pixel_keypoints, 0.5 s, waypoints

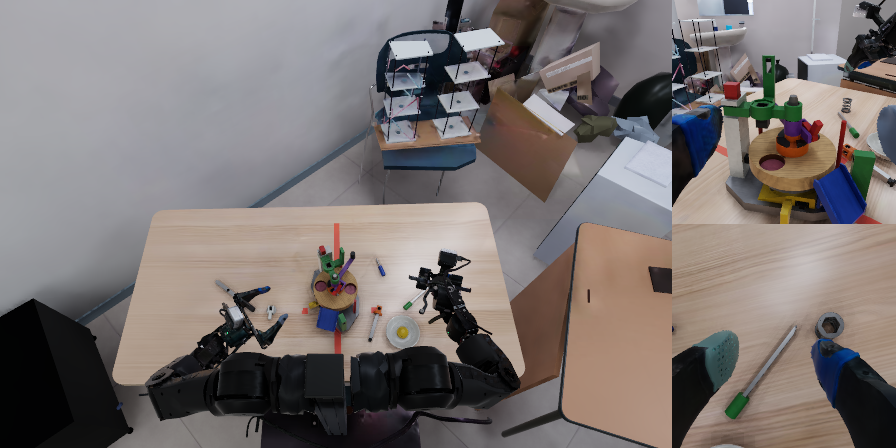R 288 145 1164, 13 -17 98, 97 21 -9, 44. L -156 204 1052, 81 -58 11, 56 70 -44, 83. Camera 1224, -2 -52 -86

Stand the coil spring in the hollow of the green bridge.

R609613539594586535619596531 L402658500452642498430592502
